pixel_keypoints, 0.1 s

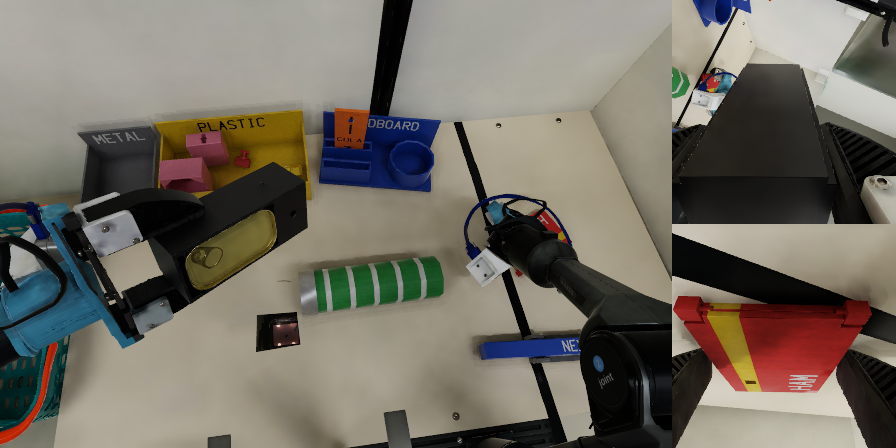R 361 36 749, 49 7 87, -51 -78 35, 84. L -137 16 394, 78 -41 47, 1 -74 -67, 67. Camera 706, 2 -42 -91

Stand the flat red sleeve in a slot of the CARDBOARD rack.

R692516464709541477686501460 L231614500358499537368548468
